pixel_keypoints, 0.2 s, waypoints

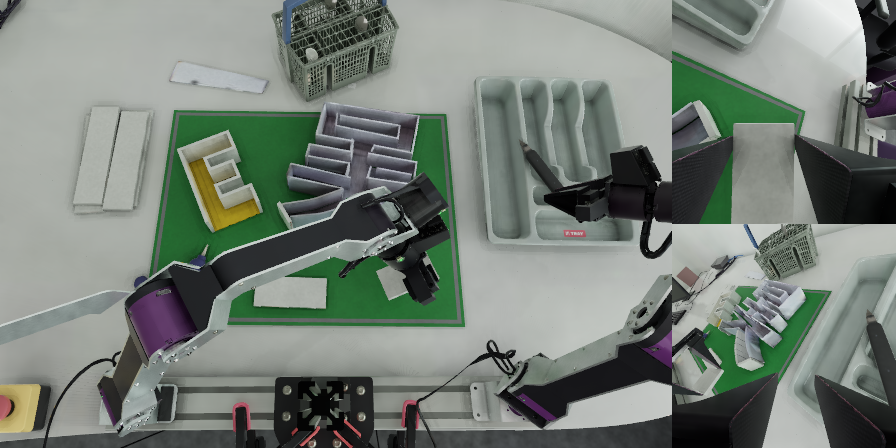R 354 -45 761, -62 -10 78, 77 -29 57, 35. L 140 70 779, 48 37 79, 32 77 -55, 54. Camera 861, 1 -35 -94

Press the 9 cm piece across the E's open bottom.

R801465500708466498727451502 L535521500576565508565544482
